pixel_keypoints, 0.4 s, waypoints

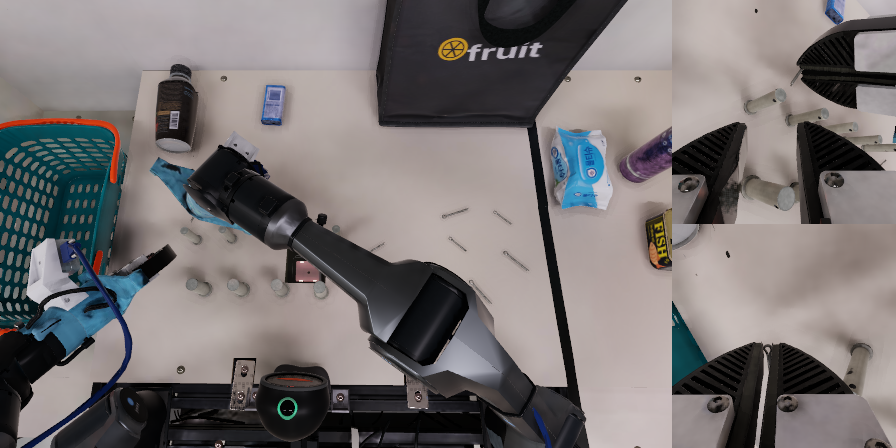R -223 -30 656, -42 5 91, 78 54 32, 5. L -271 52 609, 36 -47 80, 78 -32 -54, 32. Camera 691, -1 -29 -96

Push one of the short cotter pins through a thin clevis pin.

R375459493358465495370476493 L257626500334543498314559502
